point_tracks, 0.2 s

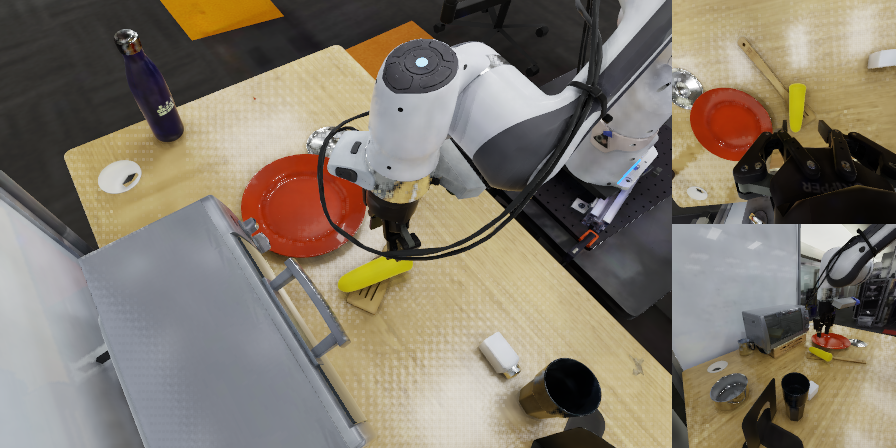R 79 25 693, 0 51 86, 39 79 -47, 58. Camera 747, 0 -52 -85
0: (392.5, 197.8, 0.589)
1: (374.1, 220.3, 0.711)
2: (395.3, 258.8, 0.674)

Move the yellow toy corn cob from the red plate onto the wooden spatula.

done
